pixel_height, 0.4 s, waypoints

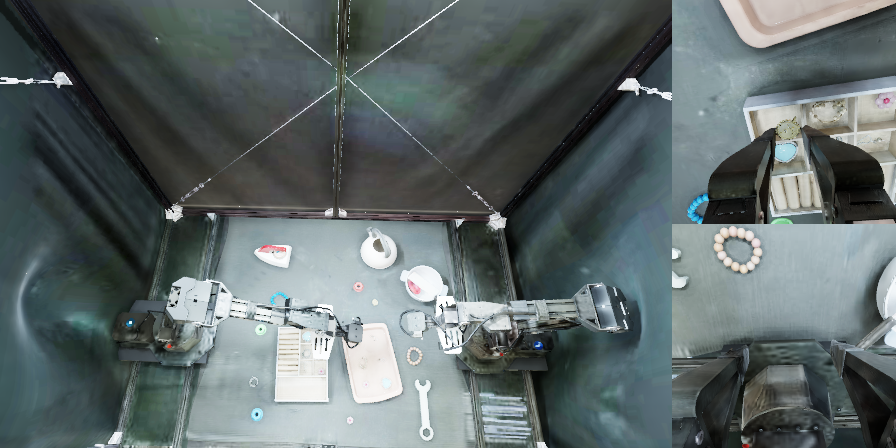R 327 1118 212, 1 100 1, 0 -1 100, 62. L -21 1202 210, 0 100 0, -6 0 -100, 18. Camera 1251, 2 90 44, 100 -2 0

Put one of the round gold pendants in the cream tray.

R441331133500500500500 L321337041500500501482
